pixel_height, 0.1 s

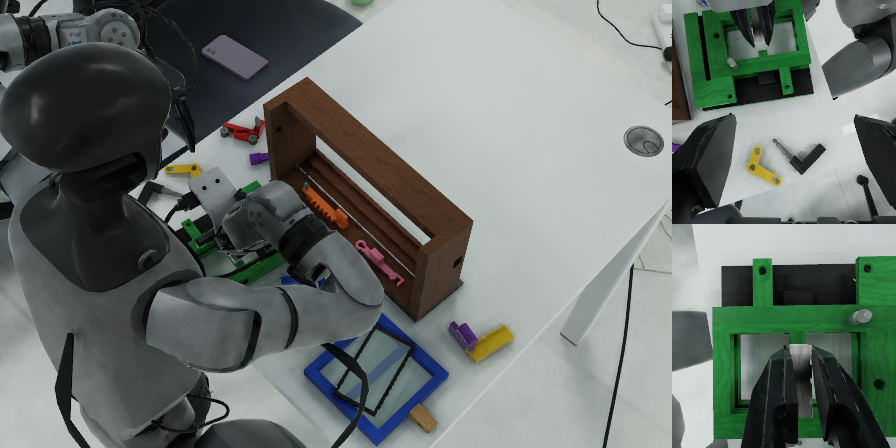R -156 995 624, -31 86 40, 81 1 59, 13. L -238 905 704, 27 82 -51, -89 1 -46, 79. Camera 1054, 0 84 55, 100 0 0

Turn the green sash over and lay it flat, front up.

R228238060501502499487 L162156149500500500501
